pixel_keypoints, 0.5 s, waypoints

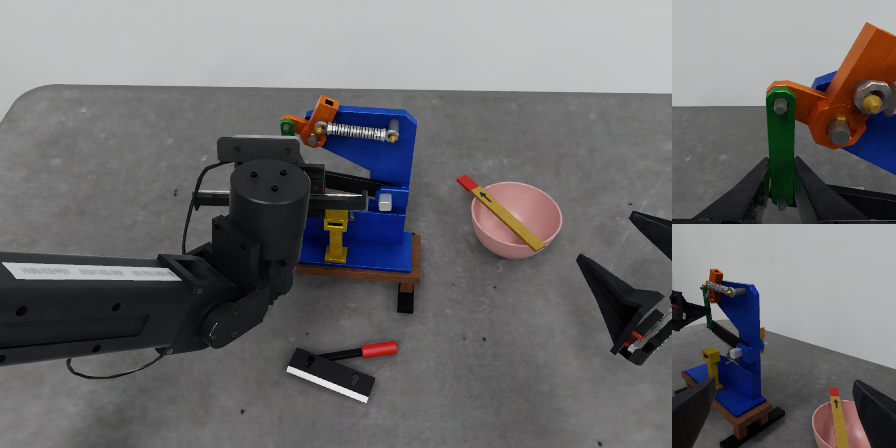R 254 18 531, -62 -59 52, 79 -46 42, 80. L -51 -68 639, 6 -59 80, 100 3 -6, 14. Camera 618, 0 -67 -74

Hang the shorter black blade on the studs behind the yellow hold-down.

R890672491754575492821496495 L438506503476407499432405501
